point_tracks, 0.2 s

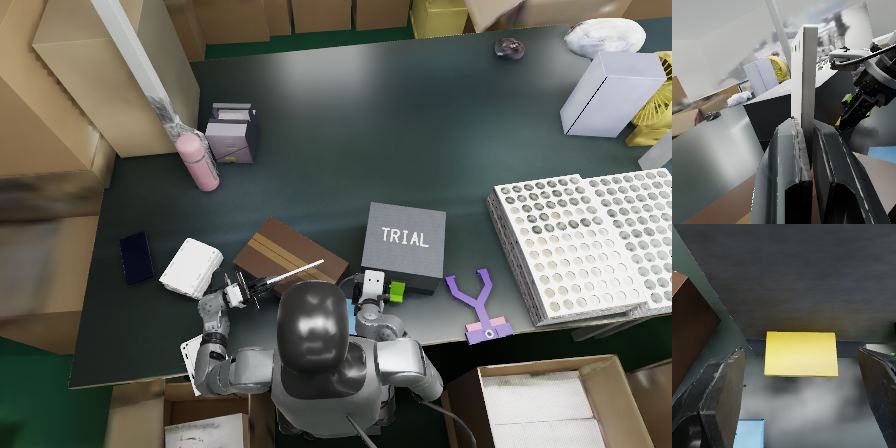R 98 167 1102, 12 -37 92, 99 12 -8, 62. L -154 142 1011, 92 -38 -10, 37 92 -12, 6. Camera 1120, -2 -47 -88
0: (370.1, 310.4, 0.991)
1: (357.1, 283.6, 1.106)
2: (387.2, 287.5, 1.099)
10: (231.0, 298.3, 1.023)
11: (275.8, 285.7, 1.009)
12: (272.2, 276.1, 1.012)

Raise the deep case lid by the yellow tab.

0: (369.6, 310.9, 0.996)
1: (357.0, 284.0, 1.110)
2: (387.0, 288.2, 1.102)
10: (231.0, 298.3, 1.023)
11: (275.4, 284.6, 1.010)
12: (272.6, 277.1, 1.012)
